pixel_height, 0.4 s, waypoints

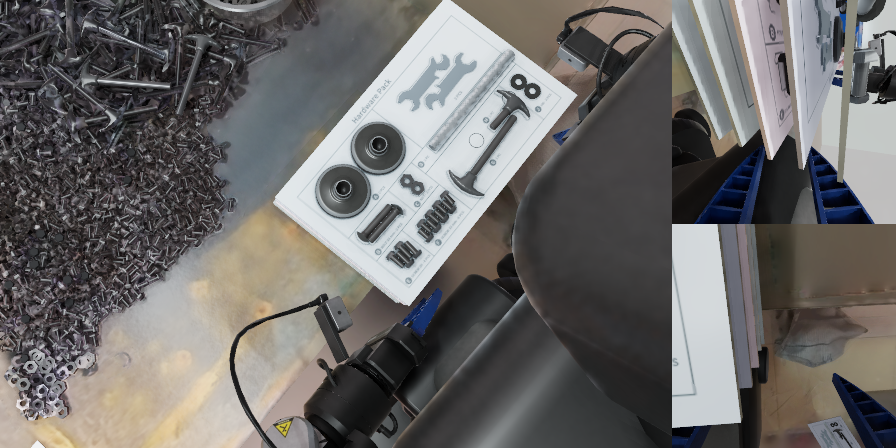R 361 973 337, -14 98 13, 67 -1 74, 102. L 128 957 57, 61 35 71, 29 -93 22, 40. Camera 1002, 0 99 17, 100 0 0

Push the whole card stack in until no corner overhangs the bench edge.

R569100029 L417291043502479499499
